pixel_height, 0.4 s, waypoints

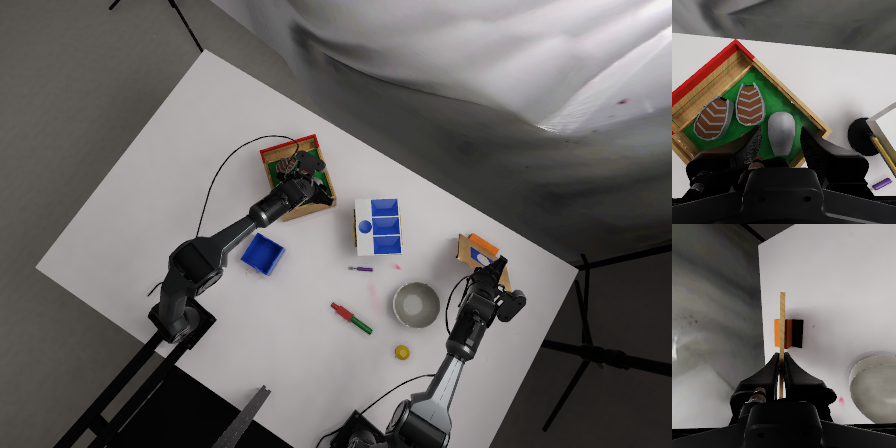R 383 999 63, 42 82 39, -47 56 -68, 5. L -62 1060 318, 21 90 39, 88 0 -48, 50. Camera 1187, 0 98 19, 100 0 0

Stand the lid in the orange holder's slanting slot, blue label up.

R481276169495500503495 L312185127500500500501
